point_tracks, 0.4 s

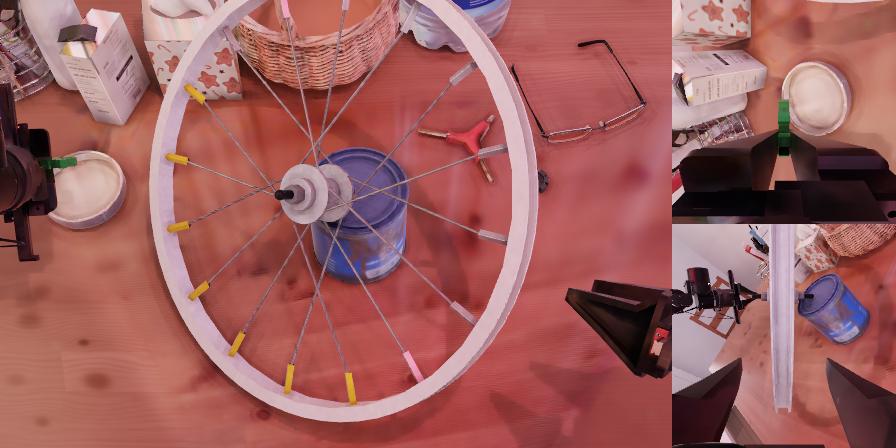R 202 57 667, -79 -31 53, 57 -5 82, 60. L -303 -62 891, 1 -17 98, 6 98 17, 9. Camera 844, -5 -50 -87
0: (755.3, 357.0, 0.604)
1: (576.8, 302.9, 0.634)
2: (609.6, 290.8, 0.700)
10: (-0.7, 178.9, 0.773)
11: (47.0, 178.9, 0.893)
12: (43.7, 151.1, 0.888)

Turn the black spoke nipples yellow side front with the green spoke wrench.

0: (755.4, 357.1, 0.604)
1: (576.9, 302.9, 0.634)
2: (609.7, 290.9, 0.700)
10: (7.8, 178.0, 0.789)
11: (53.7, 172.0, 0.909)
12: (51.5, 153.3, 0.905)
